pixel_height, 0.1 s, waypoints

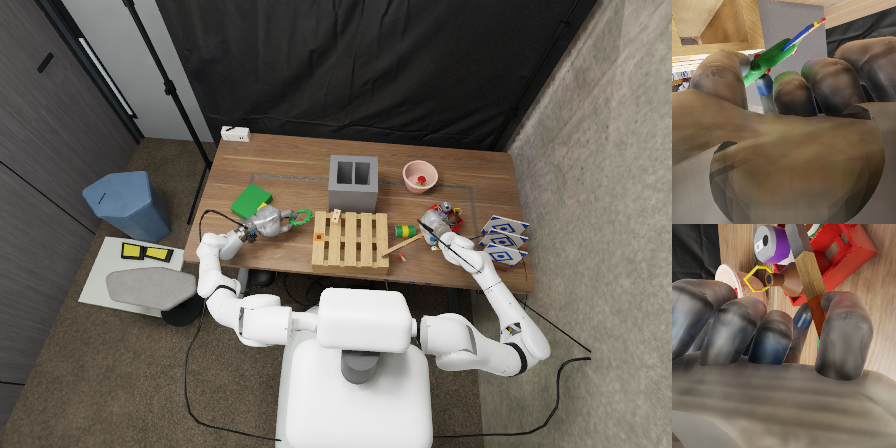R 402 1266 666, 53 79 31, 43 6 -90, 11, tips -44 -159 215, -46 -192 218, -19 -163 136, 2 -167 131, 22 -172 125. L -169 1261 693, 72 67 19, 30 -54 79, 10, tips -37 152 211, -41 188 216, -11 152 137, 10 155 132, 31 158 127. Camera 1379, 0 88 48, 100 -1 0

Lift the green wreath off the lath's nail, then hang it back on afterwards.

R433231101500500500489t500501500i500501500 L292223118501500500490t500500500i500499500
